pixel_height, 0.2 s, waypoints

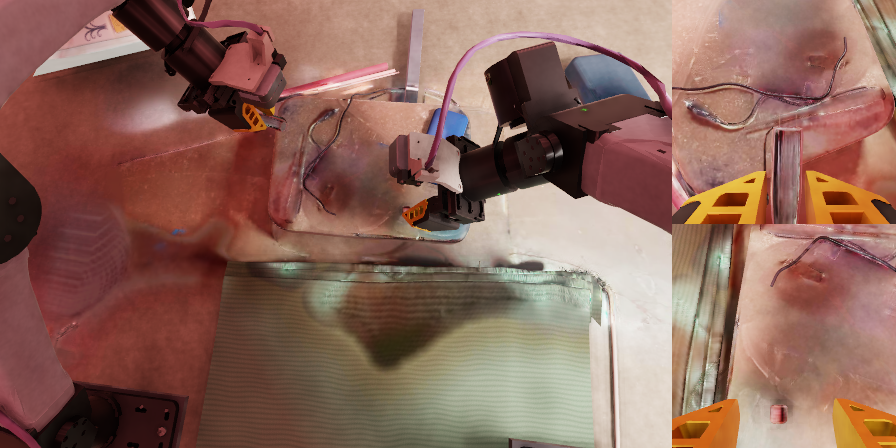R 73 501 174, -69 72 1, 3 1 100, 42. L -121 463 275, 52 82 -25, -41 -2 -91, 15. Camera 552, -5 96 26, 100 5 0

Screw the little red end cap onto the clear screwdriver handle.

R410197052499501500499 L259113095500497499485
